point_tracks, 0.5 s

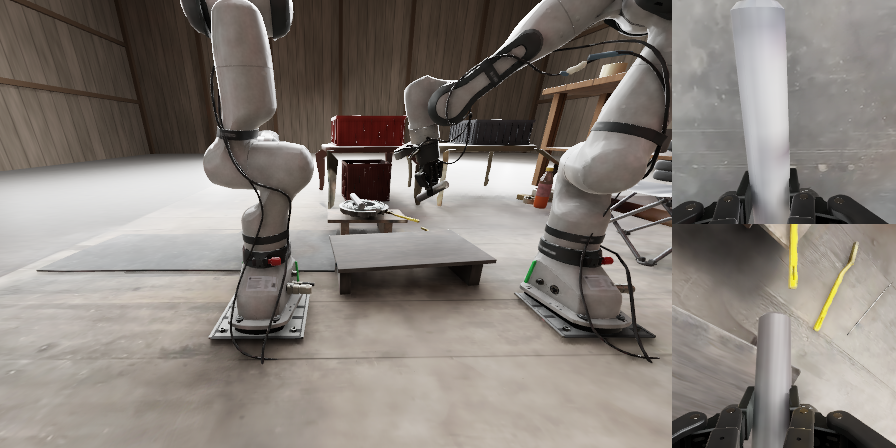R 339 -116 902, 29 86 42, 74 -48 47, 29. L -248 17 991, 1 99 15, 100 -1 1, 29. Camera 436, 0 -94 -33
0: (427.8, 157.7, 0.851)
1: (428.4, 193.8, 0.890)
2: (436.4, 188.0, 0.913)
10: (270.4, 197.2, 0.974)
11: (278.2, 228.4, 0.991)
12: (265.4, 228.5, 0.991)

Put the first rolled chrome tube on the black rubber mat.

0: (418.7, 160.8, 0.818)
1: (418.4, 196.0, 0.872)
2: (422.4, 193.8, 0.880)
10: (271.1, 206.3, 0.985)
11: (275.0, 237.0, 1.003)
12: (269.9, 237.1, 1.003)
